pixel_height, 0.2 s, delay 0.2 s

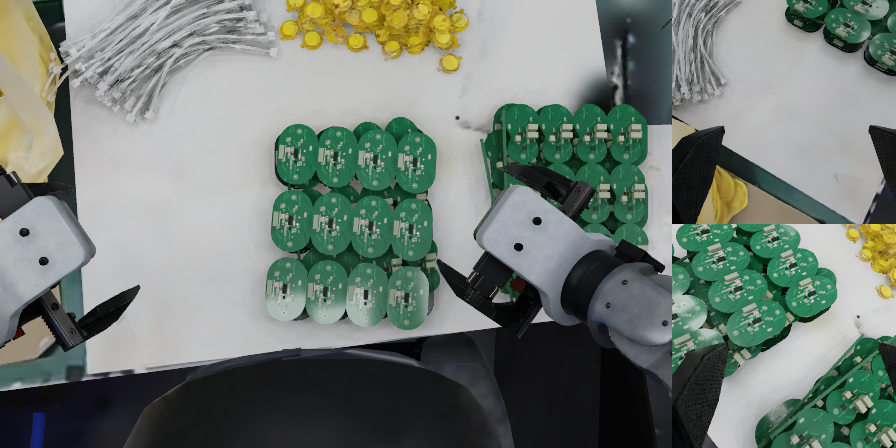R 110 637 98, -54 67 51, 58 -14 81, 82. L -172 599 77, 48 76 44, 56 12 -82, 82. Camera 726, 0 99 15, 100 0 0

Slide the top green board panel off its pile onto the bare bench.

R478217085492486490500 L135235116499515506500
